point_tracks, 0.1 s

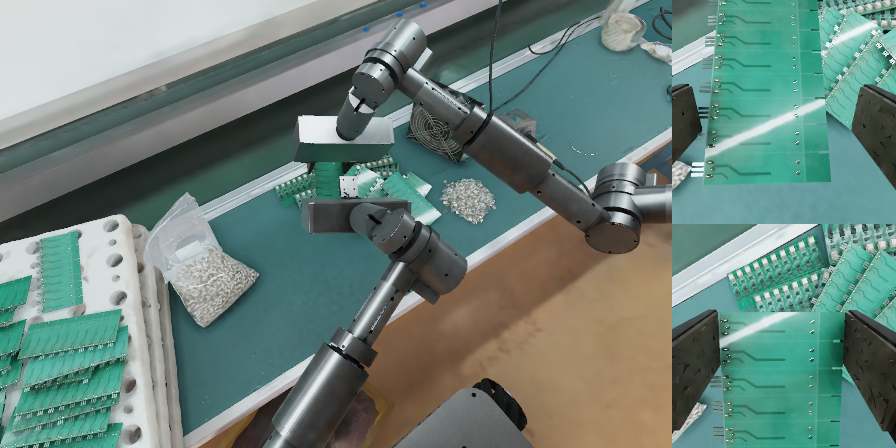R -16 -110 809, -21 21 96, 98 -3 22, 59. L 3 -30 758, -20 -13 97, 98 -2 20, 77. Camera 810, 0 -50 -86
0: (341.5, 140.6, 0.694)
1: (306.6, 165.6, 0.800)
2: (348.0, 165.6, 0.817)
10: (354.2, 214.3, 0.641)
11: (364.2, 206.7, 0.768)
12: (310.1, 207.6, 0.748)

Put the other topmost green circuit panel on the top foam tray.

0: (343.0, 140.9, 0.696)
1: (309.5, 165.9, 0.803)
2: (348.0, 165.9, 0.819)
10: (354.0, 213.9, 0.643)
11: (361.9, 206.6, 0.769)
12: (311.1, 207.2, 0.750)
